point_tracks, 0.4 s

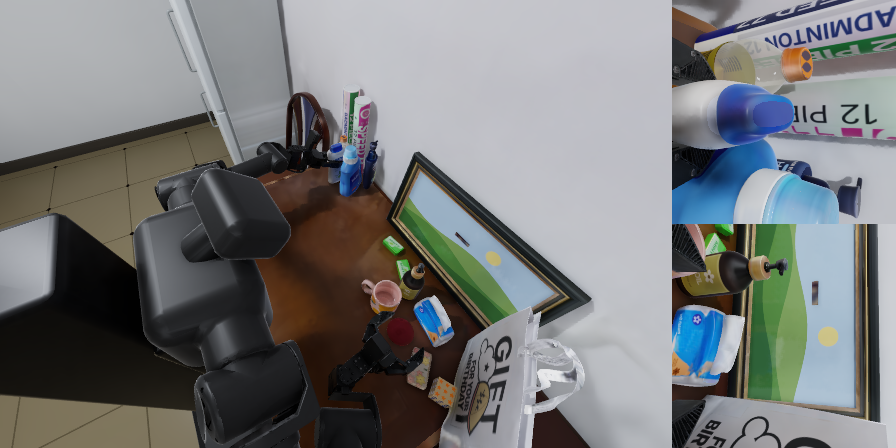R 211 293 731, 78 -27 56, 57 66 -48, 108. L 10 -303 1251, 80 -10 59, 48 70 -53, 48. Camera 949, 0 -60 -80
0: (382.4, 353.5, 0.664)
1: (396.4, 311.0, 0.762)
2: (429.3, 350.6, 0.700)
10: (316.8, 158.8, 1.180)
11: (341.6, 164.3, 1.234)
12: (334.7, 156.0, 1.269)

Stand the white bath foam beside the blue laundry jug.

0: (382.4, 353.5, 0.664)
1: (396.4, 311.0, 0.762)
2: (429.3, 350.5, 0.700)
10: (317.2, 160.1, 1.189)
11: (339.6, 162.7, 1.254)
12: (337.2, 159.8, 1.267)
